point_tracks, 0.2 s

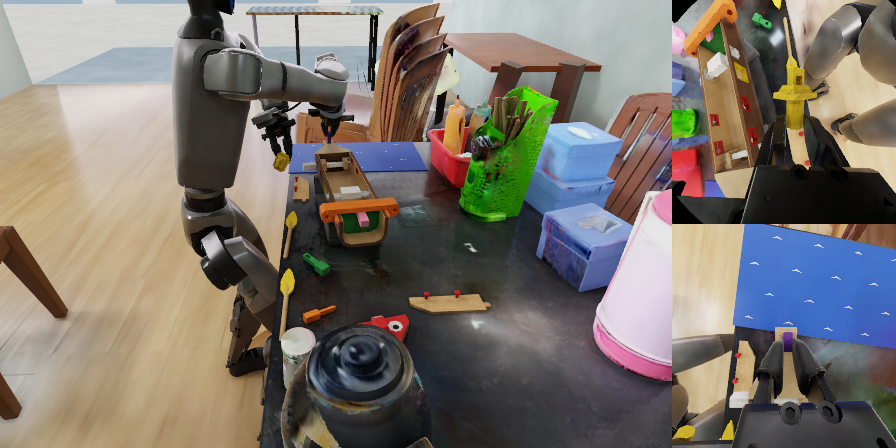R -19 -240 1120, -9 48 87, 98 -10 16, 9. L -124 -160 1013, 23 97 -9, -91 24 33, 18. Camera 519, 0 -84 -54
0: (332.7, 101.0, 1.016)
1: (323.5, 134.5, 1.118)
2: (334.3, 133.8, 1.122)
10: (274.0, 111.0, 1.024)
11: (277.9, 160.2, 1.019)
12: (291.4, 155.6, 1.007)

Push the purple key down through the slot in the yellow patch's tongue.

0: (332.7, 101.1, 1.016)
1: (325.2, 134.4, 1.119)
2: (332.5, 134.0, 1.122)
10: (275.1, 113.8, 1.018)
11: (282.2, 161.7, 1.006)
12: (290.0, 159.5, 1.004)
